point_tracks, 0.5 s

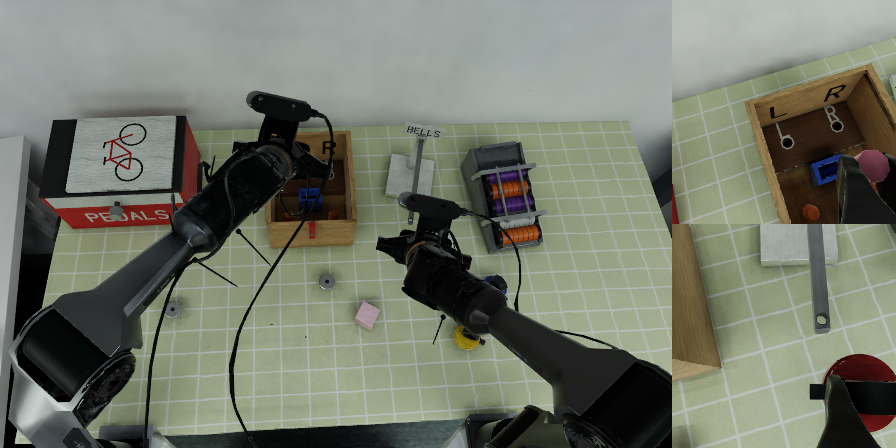R 142 33 850, 10 -13 99, 97 22 -7, 30. L -66 -113 795, 15 -27 95, 96 26 -8, 15. Camera 909, 4 -42 -91
0: (426.2, 258.3, 0.731)
1: (406.1, 240.7, 0.851)
2: (435.7, 247.2, 0.848)
10: (273.7, 164.1, 0.681)
11: (304.6, 154.8, 0.793)
12: (283.5, 149.3, 0.796)

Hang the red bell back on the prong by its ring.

0: (415.8, 249.8, 0.743)
1: (399.1, 235.0, 0.862)
2: (421.6, 239.6, 0.860)
10: (273.8, 164.0, 0.680)
11: (302.5, 154.1, 0.794)
12: (285.8, 149.7, 0.796)
